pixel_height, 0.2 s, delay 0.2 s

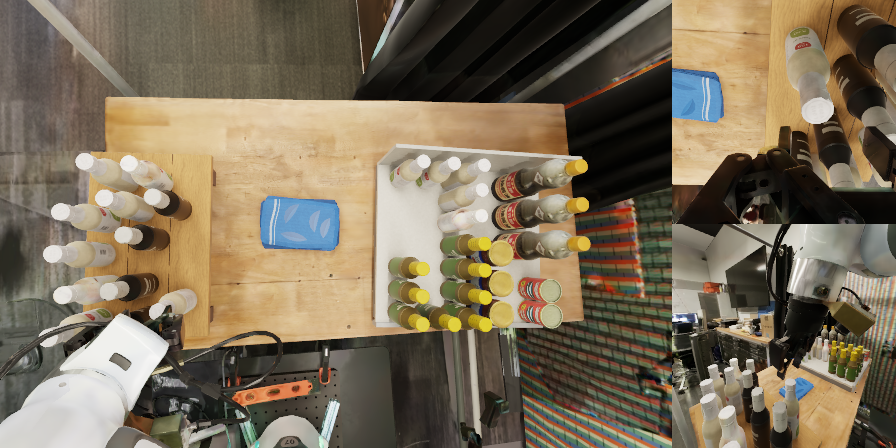R -203 605 -88, -3 96 27, -100 -1 -9, 52. Camera 912, 13 99 9, 99 -14 0

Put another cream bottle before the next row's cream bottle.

R150316305498502499499
